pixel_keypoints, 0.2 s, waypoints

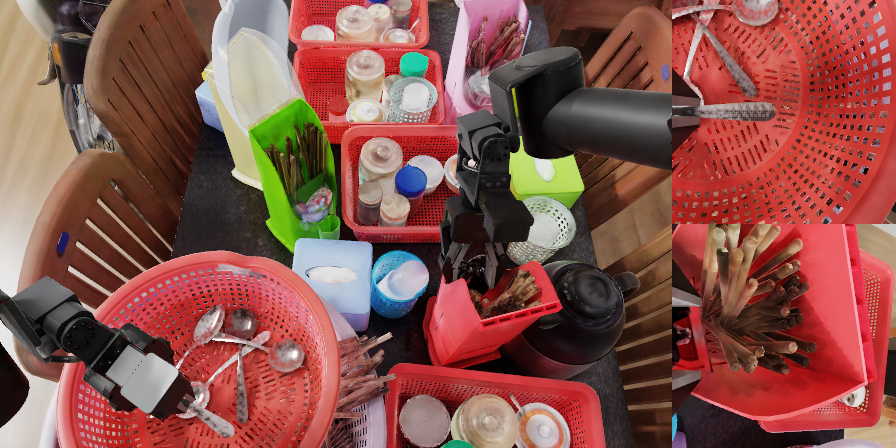R 195 79 750, 4 89 46, -100 5 -2, 48. L -200 220 657, 35 61 71, -52 76 -40, 8. Camera 880, 0 -48 -88

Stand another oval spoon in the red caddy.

R650404408649538409597525404 L316685422355731468369717456
